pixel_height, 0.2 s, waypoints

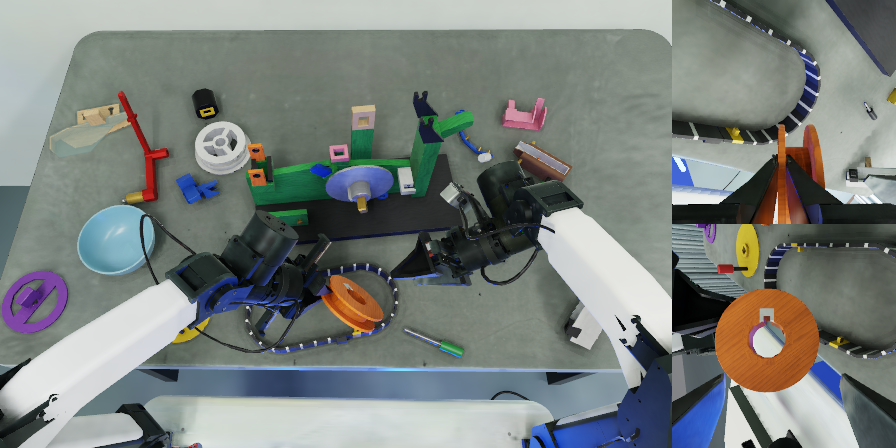R 100 688 238, -81 56 -19, 55 83 14, 69. L -25 723 226, 57 81 15, 59 -53 61, 4. Camera 851, -1 90 43, 100 1 0

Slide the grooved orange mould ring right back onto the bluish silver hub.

R429271174513517500501 L327286130496494500496
